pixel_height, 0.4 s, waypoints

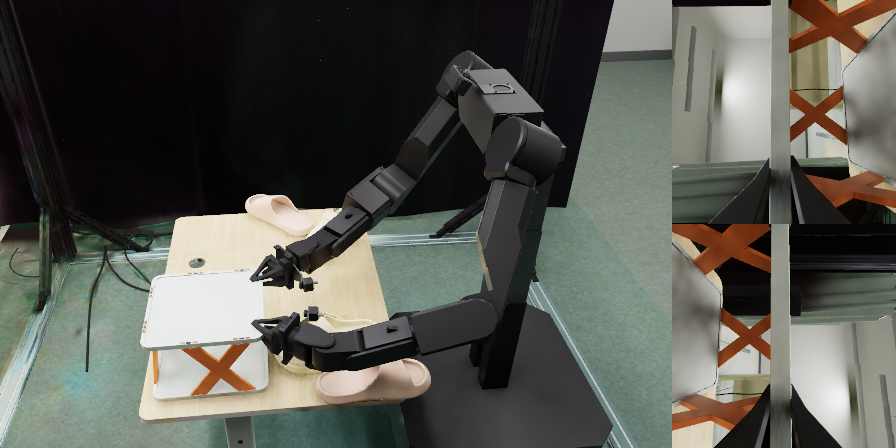R -193 955 1154, -77 -1 -64, 1 -100 0, 11. L -172 955 1000, -89 -1 46, -1 100 0, 11. Camera 1122, 0 56 83, 100 0 0

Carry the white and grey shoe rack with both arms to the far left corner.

R257282167500499500533 L257328166500498499533
